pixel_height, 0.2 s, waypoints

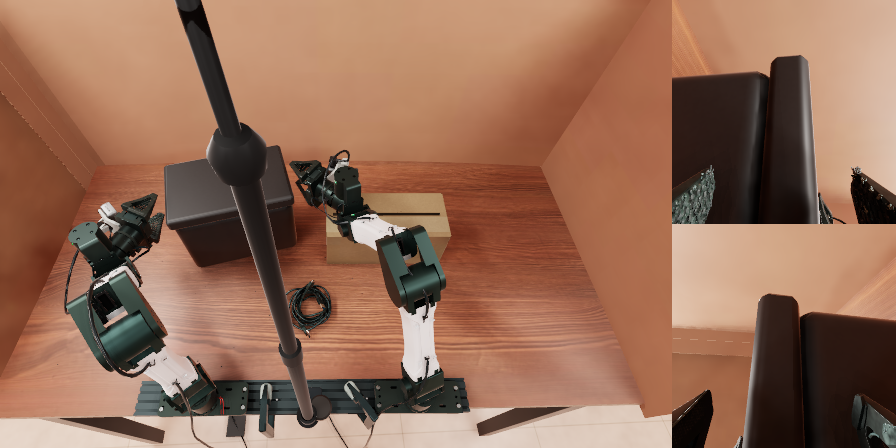R -93 764 682, -77 8 64, 13 99 4, 74. L -436 762 566, 34 8 94, 13 -99 4, 74. Camera 1002, 1 83 56, 100 -1 0

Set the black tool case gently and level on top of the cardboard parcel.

R287175237499502499499 L165203236500497499499
